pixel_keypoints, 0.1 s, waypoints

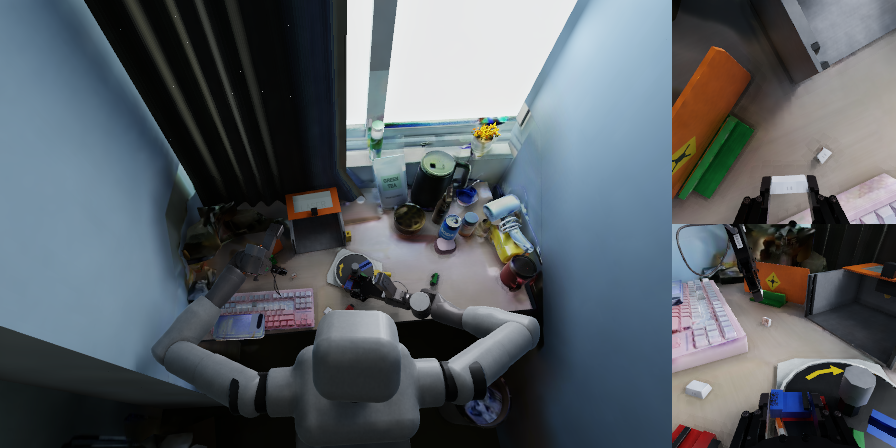R 56 221 1372, -88 -18 43, 39 -80 45, 41. L -209 174 1383, 20 26 94, 94 21 -26, 35. Camera 1335, -2 -50 -87

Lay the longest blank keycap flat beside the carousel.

R546604500512600502517582498 L434571510459572501450563505
